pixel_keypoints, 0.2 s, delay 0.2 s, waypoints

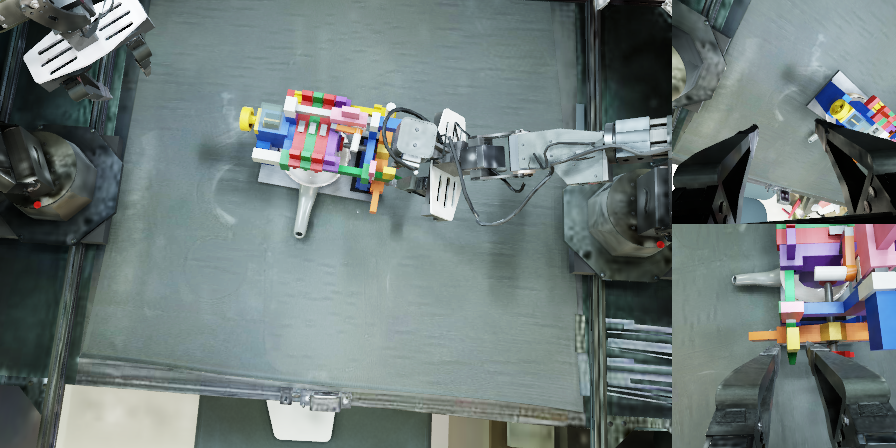R 91 -75 932, -65 4 76, 18 -96 21, 22. L -280 -189 832, 11 19 98, 85 -53 1, 50. Camera 1031, 0 -23 -97

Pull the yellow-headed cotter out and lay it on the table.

R622410498555441496559405496 L246225500315267500268311500
